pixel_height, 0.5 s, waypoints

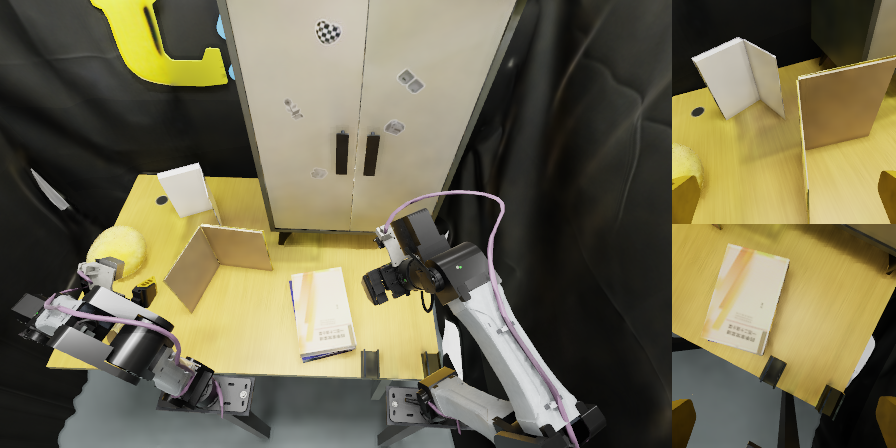R 129 669 335, -20 89 40, 89 -1 45, 94. L -466 775 388, 26 37 89, 95 7 -31, 94. Camera 1123, 1 82 57, 100 -2 0

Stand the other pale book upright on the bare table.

R394276454500500500501 L136275348499501493501
